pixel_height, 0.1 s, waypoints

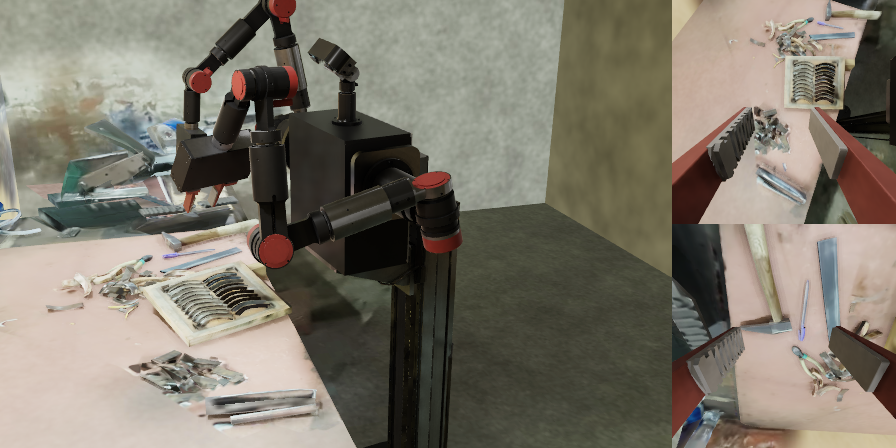R -394 636 2038, -8 100 -4, 44 0 -90, 70. L -252 466 1395, -35 82 44, 78 0 63, 44. Base. Head -9 49. Camera 814, 0 34 94, 100 0 0

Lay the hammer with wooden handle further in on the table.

R190187174 L201202348500500500499 B500500500 E500499
